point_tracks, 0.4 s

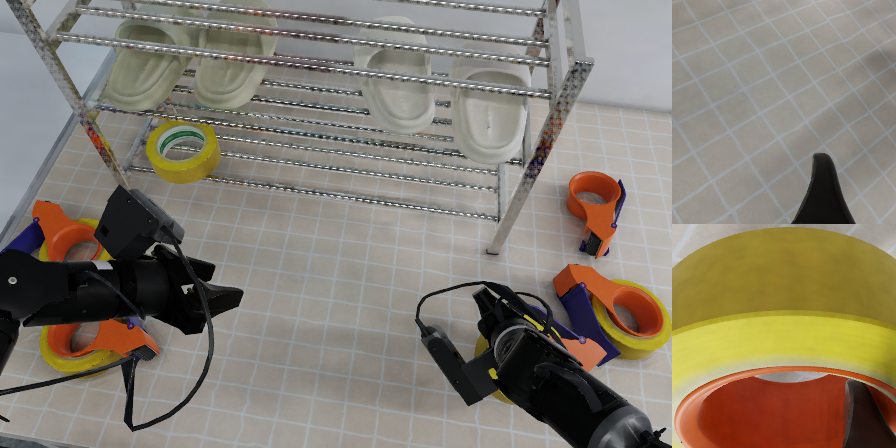R 228 142 696, 20 1 98, -57 -81 12, 28. L -136 69 596, 65 6 76, 67 44 -60, 51. Camera 768, 0 -55 -84
0: (519.9, 350.5, 0.579)
1: (517.4, 345.4, 0.693)
2: (495.6, 315.4, 0.699)
10: (115.4, 287.8, 0.505)
11: (234.0, 300.8, 0.575)
12: (201.1, 268.8, 0.618)

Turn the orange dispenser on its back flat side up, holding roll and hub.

0: (514.5, 369.0, 0.598)
1: (526.8, 367.4, 0.703)
2: (515.4, 356.1, 0.711)
10: (85.6, 304.3, 0.504)
11: (203.4, 312.8, 0.584)
12: (174.3, 268.7, 0.615)
